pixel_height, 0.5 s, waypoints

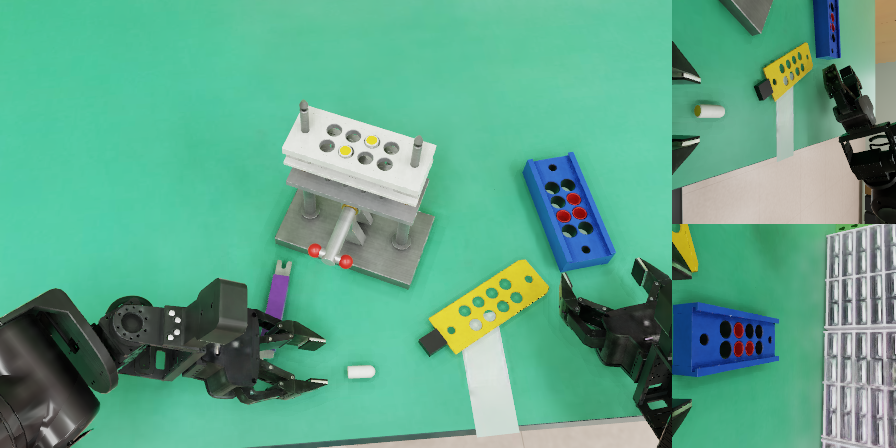R 310 799 362, -19 34 92, 98 0 20, 85. L -26 788 248, 87 50 4, 4 0 -100, 39. Camera 831, 0 88 47, 100 0 0

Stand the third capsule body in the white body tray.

R598272032500500500502 L345369023500500500499
